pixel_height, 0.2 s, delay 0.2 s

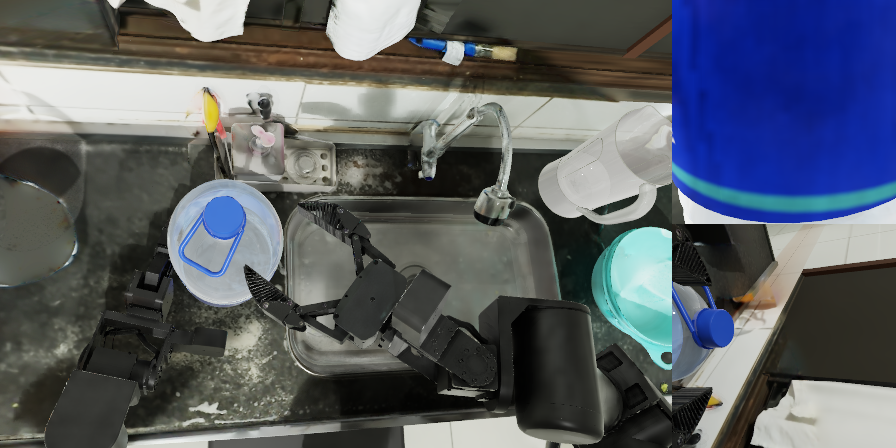R 31 525 122, -77 27 58, 60 -1 80, 87. L -111 796 198, 19 31 93, -8 95 -30, 13. Camera 865, 18 95 26, 98 -19 0

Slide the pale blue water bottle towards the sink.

R275234344501501501501 L181228066499500499499
